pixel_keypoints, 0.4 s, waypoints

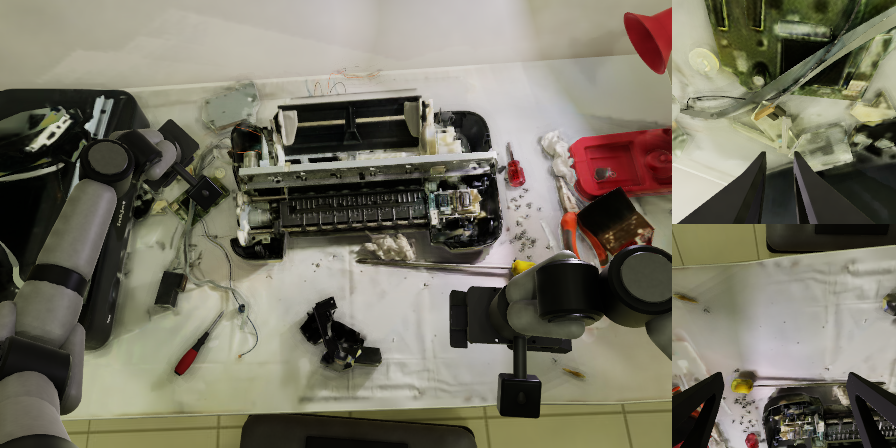R 207 138 718, 6 38 92, -100 -4 8, 89. L -283 -101 964, -13 8 99, -66 73 -14, 20. Camera 888, -6 -36 -93

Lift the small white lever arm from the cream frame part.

L326405535329437531347411531
